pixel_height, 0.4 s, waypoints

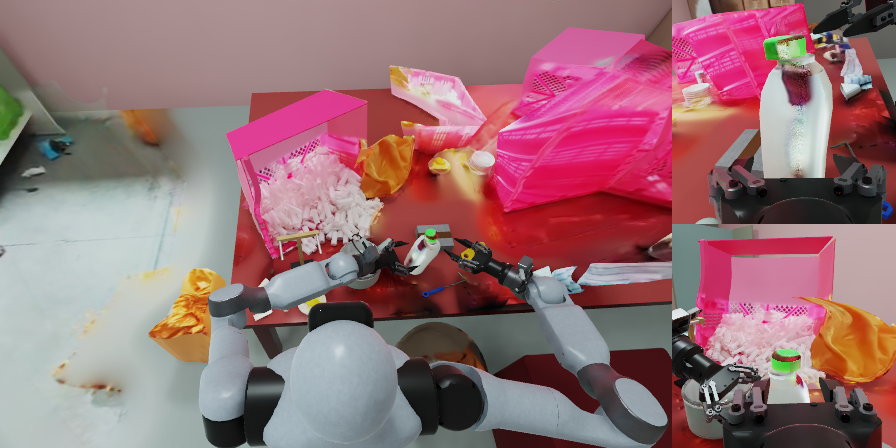R 375 1010 604, -70 22 67, 69 -3 73, 57. L 276 1128 637, 86 36 37, 35 11 -93, 89. Camera 1256, 0 83 56, 100 0 0

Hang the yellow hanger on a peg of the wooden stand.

R460253208502522501492 L409256142500501498501
